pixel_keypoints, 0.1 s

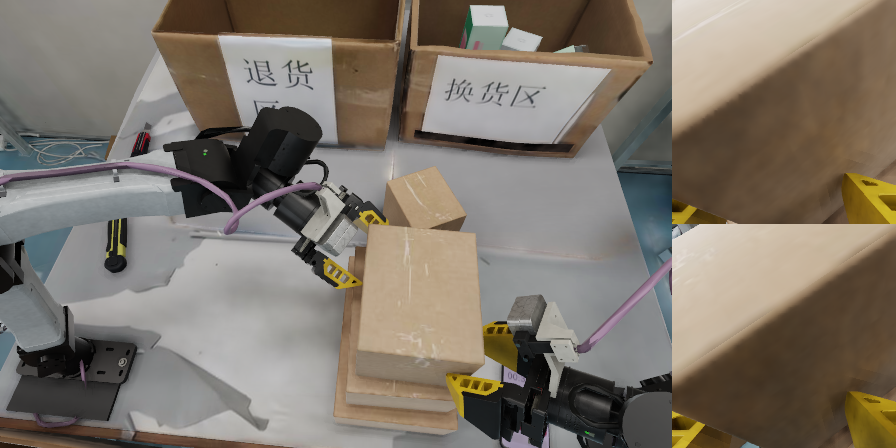R 146 153 447, -80 -16 57, 57 -50 65, 57. L 42 47 522, 79 61 4, -60 79 -15, 56. Camera 739, -3 -51 -86

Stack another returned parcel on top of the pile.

R744763513610711505637650500 L471496503527614495561548485
